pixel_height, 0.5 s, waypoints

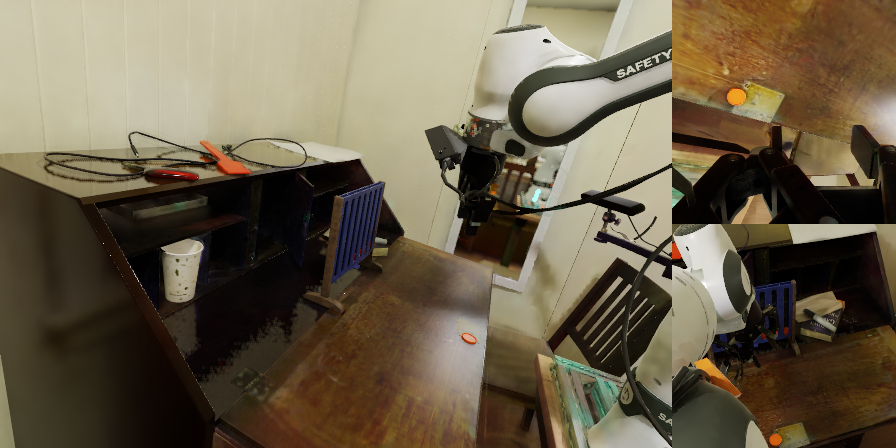R 299 187 683, 16 95 27, -1 -28 96, 53. Camera 430, 5 33 94, 99 -16 0

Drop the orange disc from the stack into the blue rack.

R479306073487470432499
